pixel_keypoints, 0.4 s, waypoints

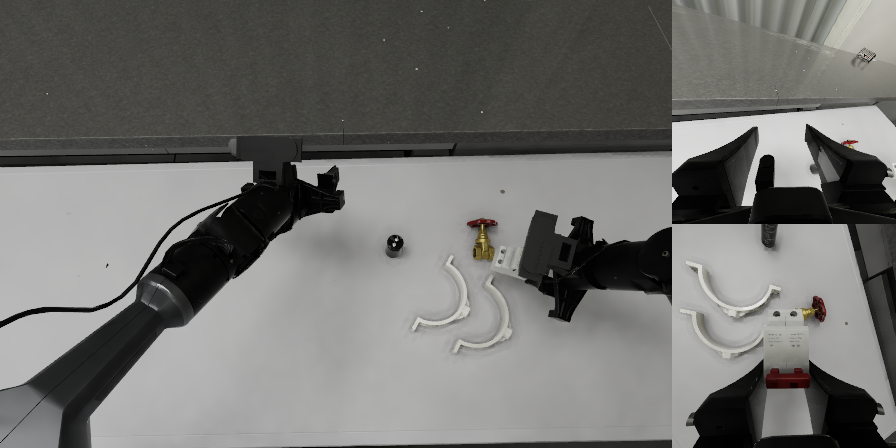R 307 70 655, -18 14 97, 33 -92 19, 34. L -35 -73 634, 35 -48 81, 93 10 -34, 61. Camera 726, -2 -41 -91

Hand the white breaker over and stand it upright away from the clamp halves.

R722525493666540501667521488 L428496515500449498454413486
